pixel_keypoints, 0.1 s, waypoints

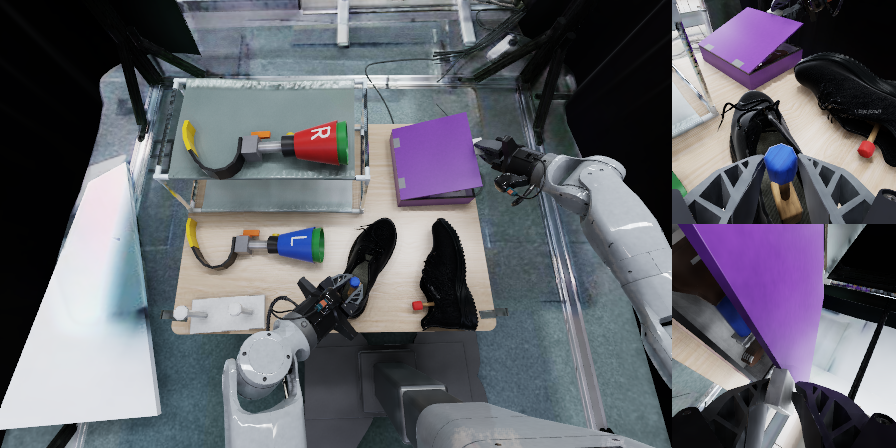R 364 -196 779, -54 -47 70, -52 -46 -72, 20. L 37 127 653, 61 -37 70, 70 67 -26, 22. Camera 792, 0 -32 -95

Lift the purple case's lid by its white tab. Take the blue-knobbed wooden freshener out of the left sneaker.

R691397462644381464640370470 L479636445521590456514579447
